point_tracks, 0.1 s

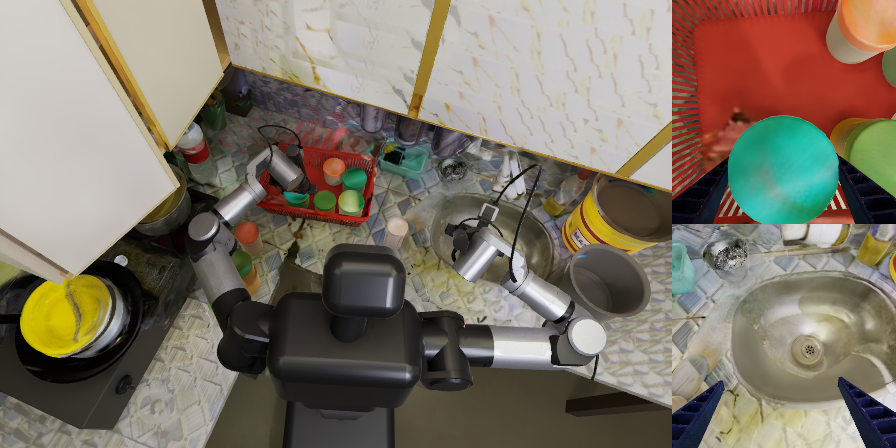R 409 31 1190, 29 -20 94, 90 39 -20, 103. L -134 -116 1376, 8 10 99, 97 21 -10, 90. Camera 1269, 1 -47 -88
0: (475.5, 244.5, 1.077)
1: (454.3, 226.4, 1.202)
2: (494.4, 242.9, 1.178)
10: (290.1, 183.1, 1.257)
11: (312.3, 193.3, 1.371)
12: (281.4, 186.9, 1.381)

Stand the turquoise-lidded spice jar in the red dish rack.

10: (290.3, 184.0, 1.261)
11: (306.6, 192.9, 1.377)
12: (287.2, 188.9, 1.384)
